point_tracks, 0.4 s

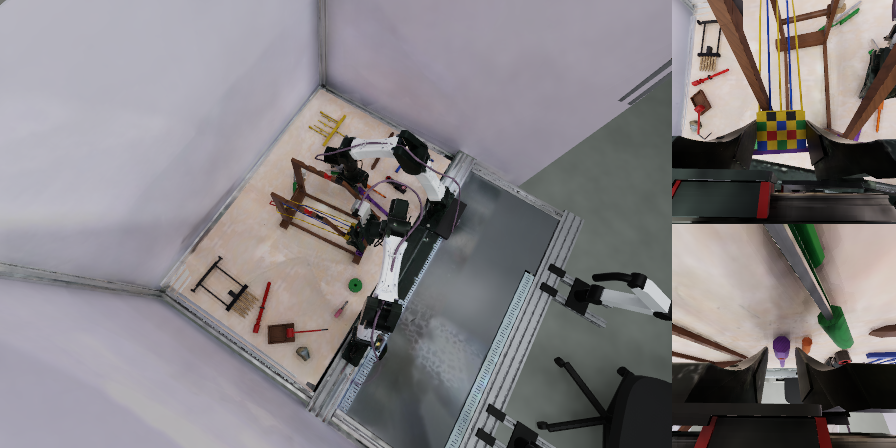R 102 -150 1372, 15 43 89, 69 -69 22, 42. L 62 31 1116, -77 -11 63, 47 -76 44, 72. Camera 1298, 1 -28 -96
0: (357.2, 173.0, 1.265)
1: (354.9, 193.9, 1.365)
2: (364.6, 184.2, 1.379)
10: (383.4, 237.4, 1.041)
11: (359.4, 222.7, 1.137)
12: (347.7, 243.2, 1.096)

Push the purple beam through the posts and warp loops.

0: (357.6, 174.4, 1.275)
1: (355.2, 195.0, 1.375)
2: (364.8, 185.4, 1.389)
10: (384.2, 239.2, 1.052)
11: (358.7, 230.4, 1.143)
12: (352.1, 241.4, 1.119)
